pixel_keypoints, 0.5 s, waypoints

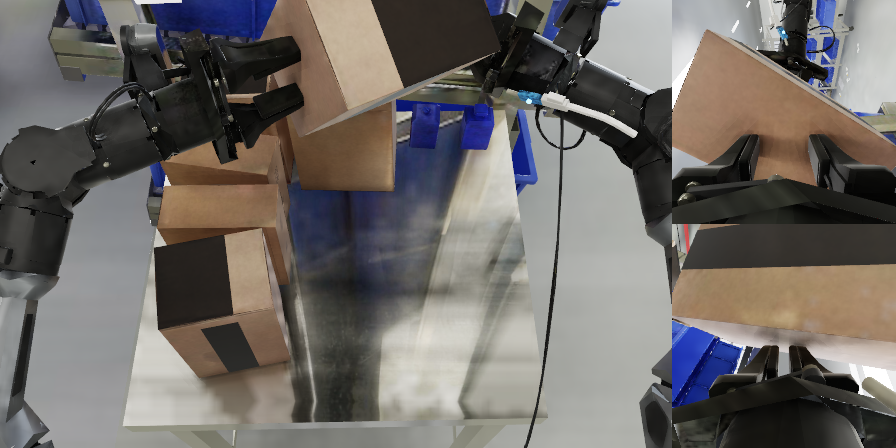R 105 -192 585, -86 -49 14, -7 -15 -99, 9. L -44 -133 546, 90 -39 19, 0 44 90, 46. Camera 881, -3 -50 -87

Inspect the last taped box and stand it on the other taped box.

R716295496600226499603203491 L331356506446268494467298514
